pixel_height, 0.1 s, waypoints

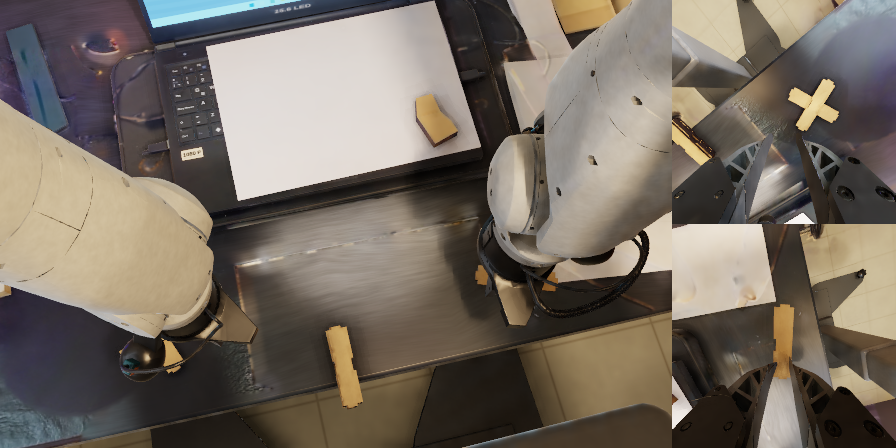R 175 754 194, 0 100 0, -8 0 -100, 20. L -144 758 142, 0 100 1, -91 0 42, 35. Camera 817, 0 95 32, 100 0 0

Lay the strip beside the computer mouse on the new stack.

R474282064500513500493 L191321055500511500501
